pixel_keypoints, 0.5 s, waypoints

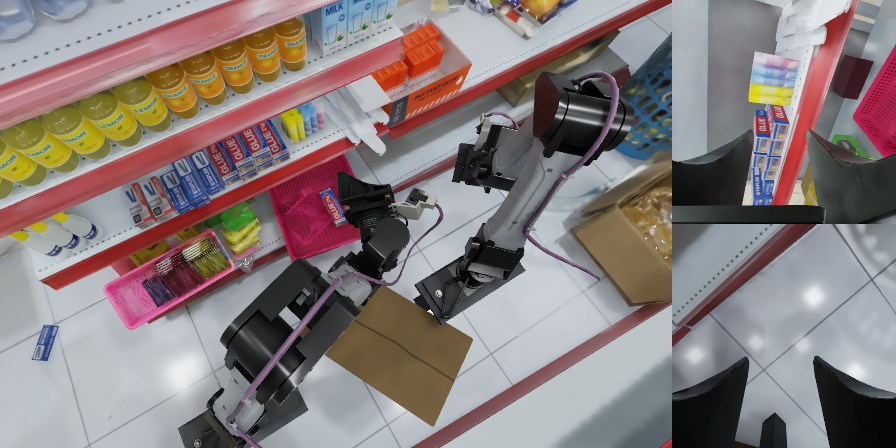R 369 -135 944, 13 -28 95, 98 15 -9, 61. L 24 -86 702, -13 -90 43, 27 38 88, 50. Camera 1154, 0 -34 -94

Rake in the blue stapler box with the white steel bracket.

R647433493618418492650425494 L538505562533439545534417553
